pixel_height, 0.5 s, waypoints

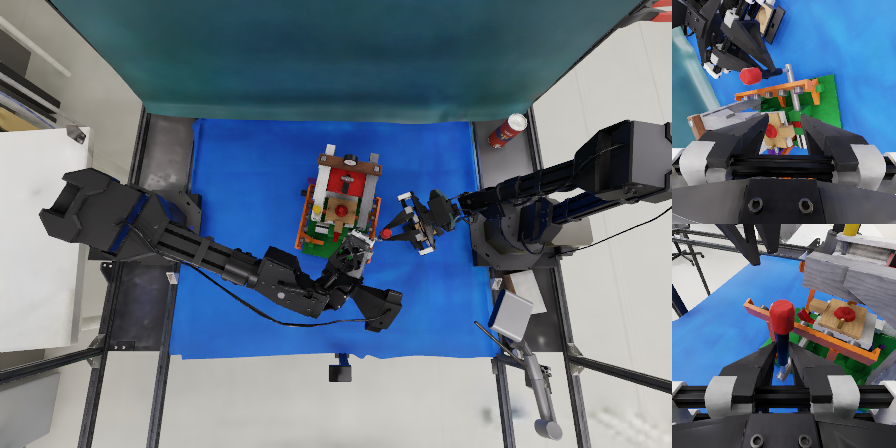R 138 691 119, -91 28 -30, -32 -3 95, 12. L 62 618 61, 40 82 41, -39 56 -73, 36. Camera 801, 2 98 21, 100 -2 0

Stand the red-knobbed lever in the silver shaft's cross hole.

R385235104500500500488 L358255183500500500501
